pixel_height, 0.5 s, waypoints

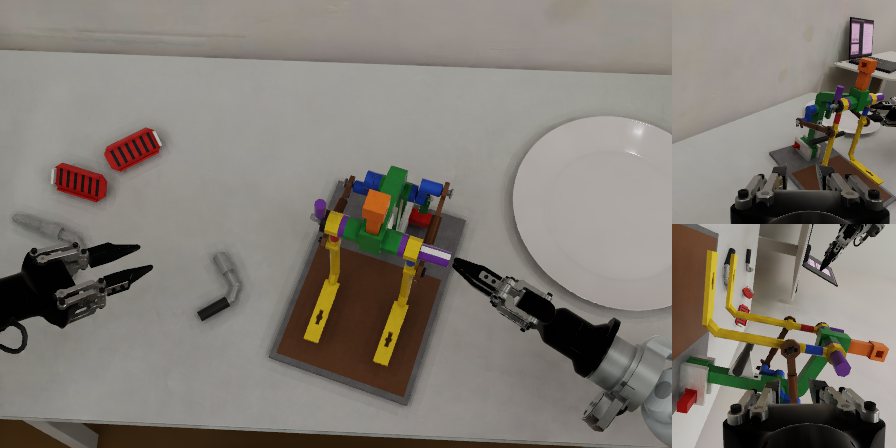R 154 915 364, -83 -4 56, -10 -97 -21, 34. L -229 856 349, 79 38 47, 56 -17 -81, 34. Camera 1092, 0 91 42, 100 0 0

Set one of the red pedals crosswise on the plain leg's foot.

R473271184469510516501 L106233177486477518501
